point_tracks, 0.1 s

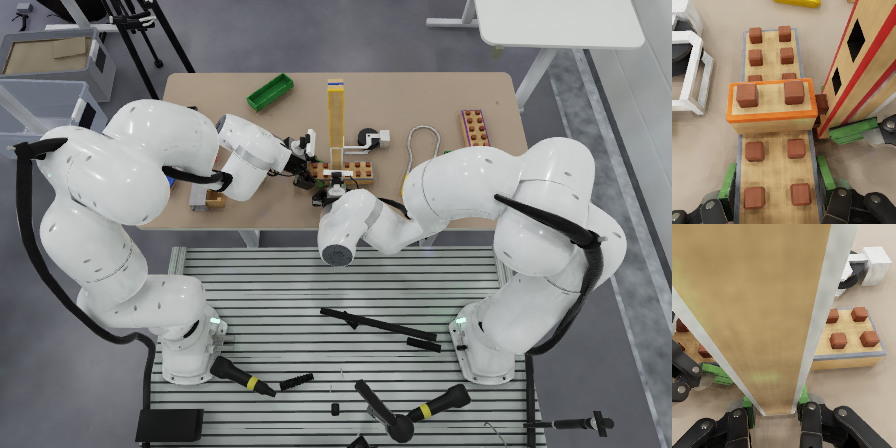R 3 -106 1155, -1 -52 86, 100 -1 0, 32. L -45 -152 1196, 71 27 65, 3 91 -41, 65. Camera 1043, -1 -41 -91
0: (337.4, 207.6, 1.052)
1: (328.2, 188.1, 1.155)
2: (345.9, 187.9, 1.155)
10: (290.1, 159.4, 1.118)
11: (321.3, 186.3, 1.178)
12: (320.9, 162.5, 1.213)

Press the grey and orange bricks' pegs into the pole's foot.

0: (337.5, 207.3, 1.052)
1: (333.7, 187.8, 1.155)
2: (340.5, 187.7, 1.155)
10: (290.9, 160.7, 1.121)
11: (322.0, 181.8, 1.189)
12: (321.8, 169.4, 1.208)
